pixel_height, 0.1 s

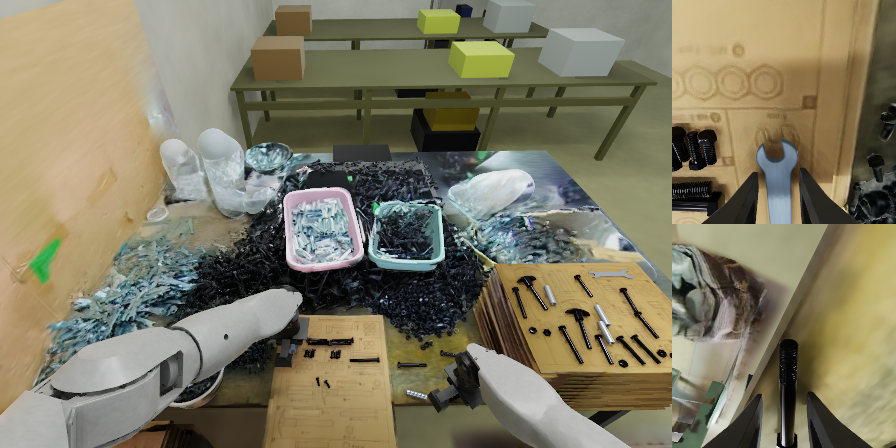R 326 907 346, 15 99 8, -42 -1 91, 27. L -133 900 480, 0 100 1, -100 0 5, 25. Base. Camera 920, -1 67 74, 100 1 0

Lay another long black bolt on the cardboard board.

R465393013498501499474 L293344021500500500511 B500500500
